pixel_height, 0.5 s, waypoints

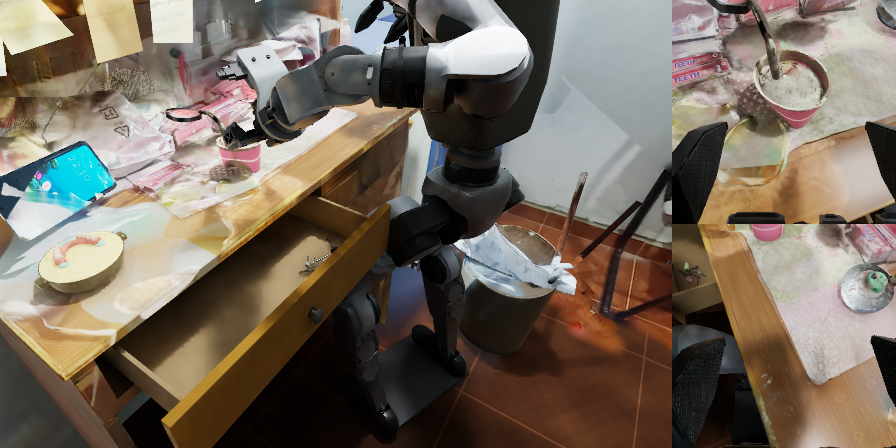R 69 196 807, -67 59 -46, -56 1 83, 82. L -114 268 560, -48 57 66, 80 -1 60, 81. Camera 467, 0 62 79, 100 0 0

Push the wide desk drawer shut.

R374033271500500500501 L278236134479472483501
